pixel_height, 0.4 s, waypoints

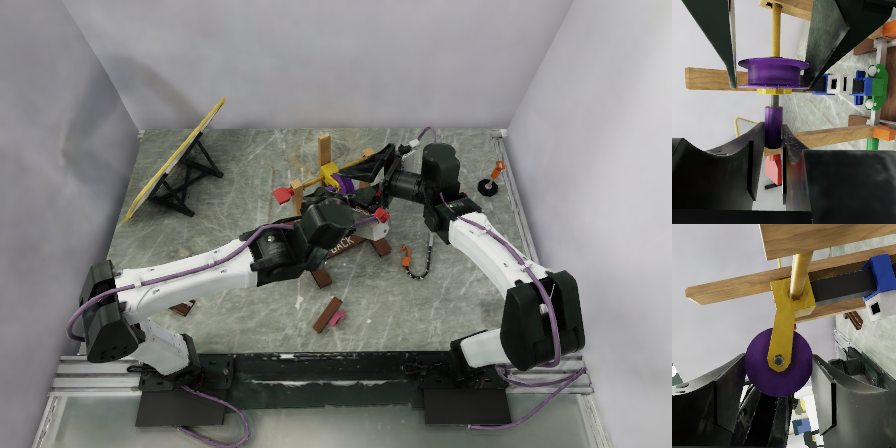R 32 671 499, -89 18 42, 11 98 -18, 60. L -15 668 466, 29 35 89, 24 88 -42, 16. Camera 963, 1 86 51, 100 -1 0

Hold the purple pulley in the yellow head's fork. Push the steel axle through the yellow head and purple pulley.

R347183293499498500459 L330193297500499498484
